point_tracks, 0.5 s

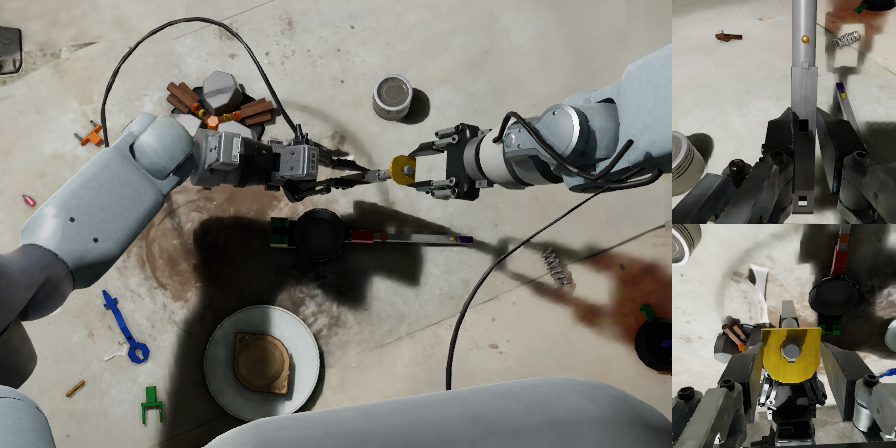R 103 -71 1028, -54 4 84, -7 99 -9, 39. L 42 -67 1105, 92 8 38, -5 99 -9, 15. Camera 1204, 0 -20 -98
0: (476.5, 160.2, 0.927)
1: (415.2, 148.2, 1.031)
2: (412.5, 192.1, 1.025)
10: (285.8, 167.6, 1.060)
11: (364.9, 188.9, 1.104)
12: (366.1, 164.6, 1.107)

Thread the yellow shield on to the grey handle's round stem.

0: (466.3, 162.3, 0.942)
1: (406.0, 164.5, 1.044)
2: (405.1, 179.2, 1.042)
10: (285.7, 167.5, 1.060)
11: (365.1, 183.6, 1.104)
12: (365.8, 169.7, 1.106)
